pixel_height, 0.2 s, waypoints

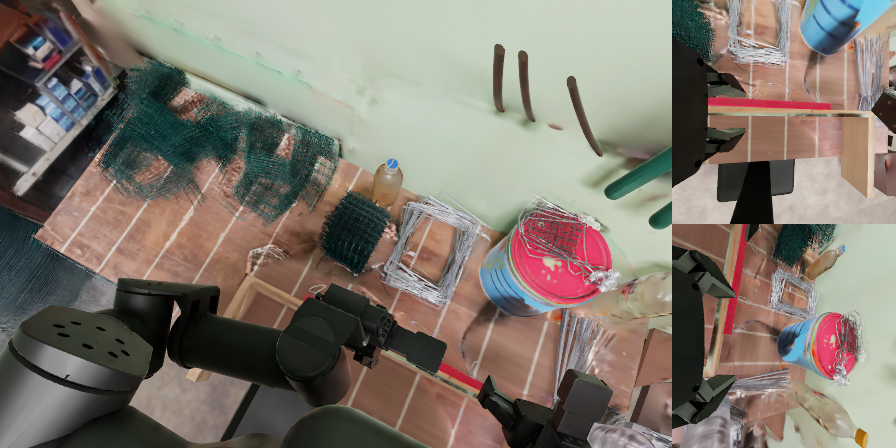R 304 725 -26, 16 82 55, 95 2 -31, 107. L 79 780 50, 25 96 -12, -44 0 -90, 51. Camera 903, 0 94 34, 100 0 0

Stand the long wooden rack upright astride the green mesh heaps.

L381344114502501504499
